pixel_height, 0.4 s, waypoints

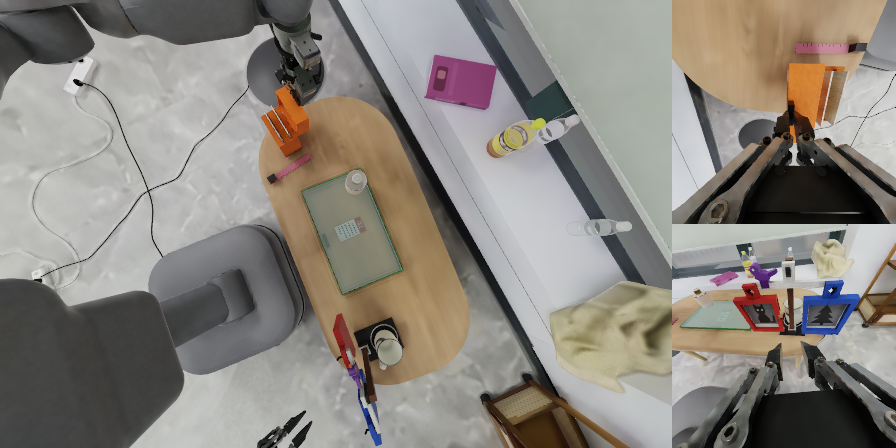R -78 629 -459, 69 57 44, 54 0 -84, 29. L -116 667 413, -10 99 -7, -85 -12 -52, 8. Camera 841, 0 100 6, 100 0 0

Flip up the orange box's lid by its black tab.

R305420213500500500501 L300096170493500512492
